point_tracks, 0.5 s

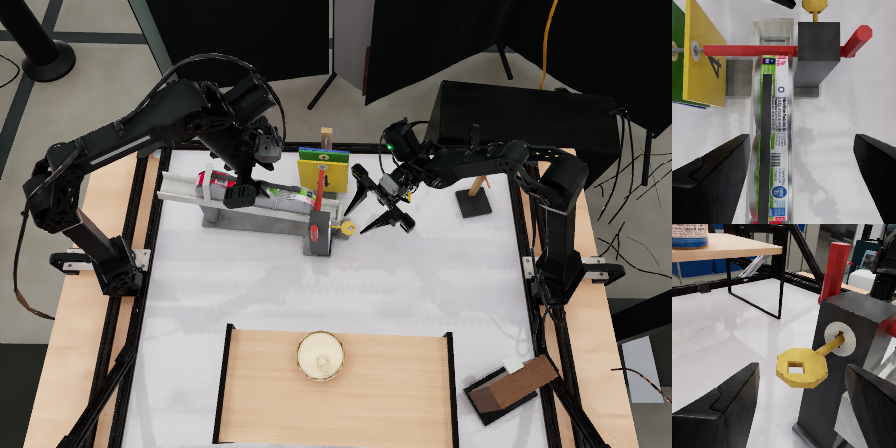R 43 -6 1026, -75 65 -9, -66 -72 20, 46. L -130 -82 918, 38 41 83, -8 91 -41, 54. Camera 1066, 1 -40 -92
0: (399.0, 184.1, 1.037)
1: (367.1, 232.7, 1.019)
2: (346.2, 210.0, 1.033)
10: (230.4, 145.7, 0.819)
11: (263.6, 197.9, 0.903)
12: (268.9, 163.5, 0.933)

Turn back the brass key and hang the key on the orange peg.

0: (395.5, 187.2, 1.037)
1: (363.8, 236.0, 1.019)
2: (342.6, 213.0, 1.033)
10: (230.4, 145.7, 0.819)
11: (263.5, 197.9, 0.903)
12: (268.8, 163.6, 0.933)
